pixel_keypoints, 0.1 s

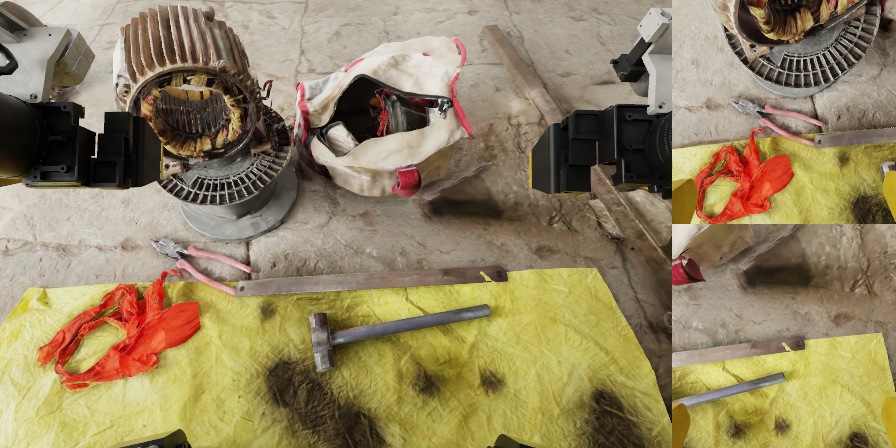R 257 -47 336, 3 9 100, 100 4 -3, 94. L -236 -58 339, 3 5 100, 100 -1 -2, 94. Camera 584, -1 -52 -86

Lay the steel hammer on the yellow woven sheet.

R875374514695434505811435514 L136355524318414517205421514
